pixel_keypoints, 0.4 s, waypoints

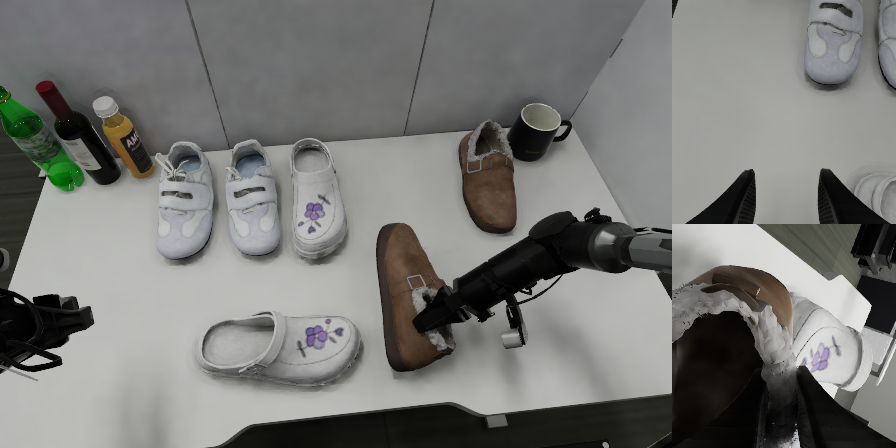R 133 148 620, -75 57 33, -47 -11 -88, 13. L -329 100 482, -12 -8 99, 98 -17 10, 32. Camera 712, 0 -54 -84

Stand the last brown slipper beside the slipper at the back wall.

R660582492589644479586646497
